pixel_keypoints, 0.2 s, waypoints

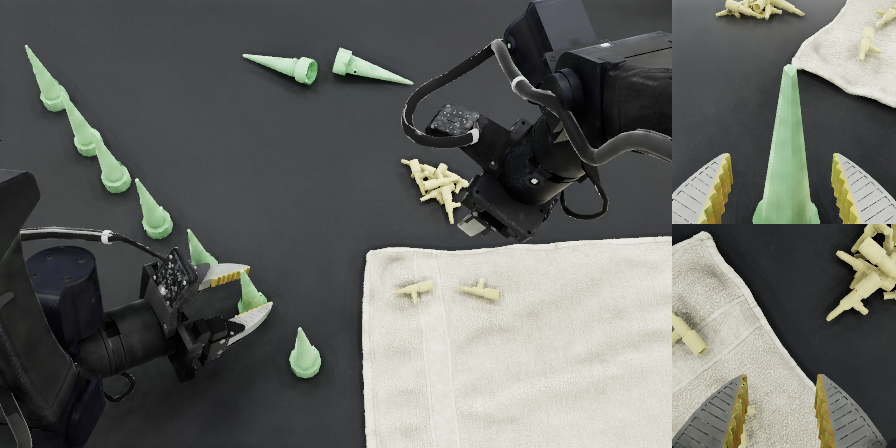R 138 -10 719, -29 37 88, 54 -70 47, 27. L -88 68 731, 82 -27 51, 51 75 -43, 41. Camera 716, -2 -48 -88

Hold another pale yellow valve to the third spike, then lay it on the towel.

R667367540605477537638437534 L284672490416647489386569492
